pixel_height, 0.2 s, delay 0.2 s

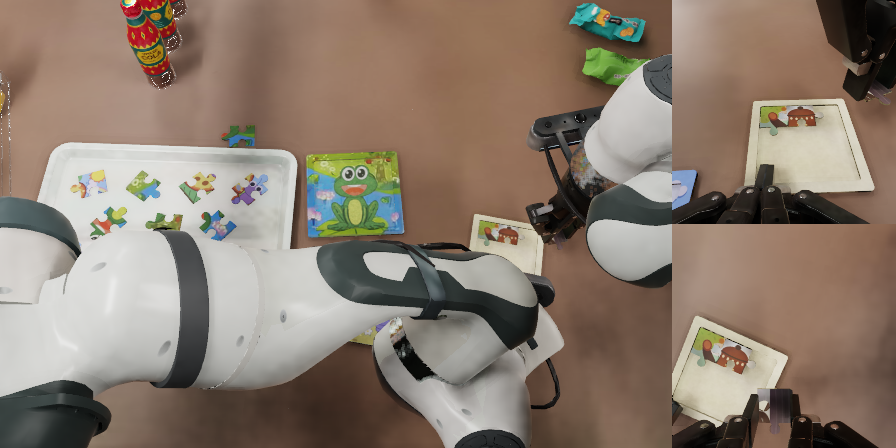R 305 796 358, -1 100 1, 98 1 20, 27. L 201 841 308, 19 64 75, 97 0 -24, 0. Camera 861, -1 91 42, 100 1 0

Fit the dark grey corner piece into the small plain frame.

R535234033498548499473 L477278015499500501501
